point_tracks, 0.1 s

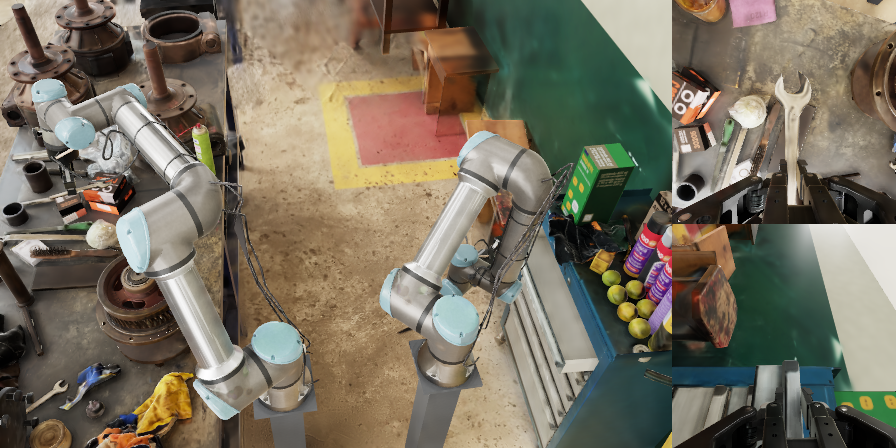R 578 55 2030, 74 -49 46, 0 -68 -73, 22. L -717 -95 1650, -12 72 68, 38 67 -64, 13. Camera 2138, 0 -68 -73
0: (487.0, 259.2, 1.974)
1: (508.1, 244.7, 2.045)
2: (510.7, 236.4, 2.015)
10: (63.3, 153.7, 1.568)
11: (72.0, 193.0, 1.640)
12: (70.7, 185.3, 1.661)

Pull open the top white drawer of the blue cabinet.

0: (480.0, 259.8, 1.973)
1: (502.0, 243.0, 2.036)
2: (503.3, 239.0, 2.021)
10: (63.2, 153.8, 1.568)
11: (71.7, 191.5, 1.644)
12: (70.9, 186.8, 1.657)
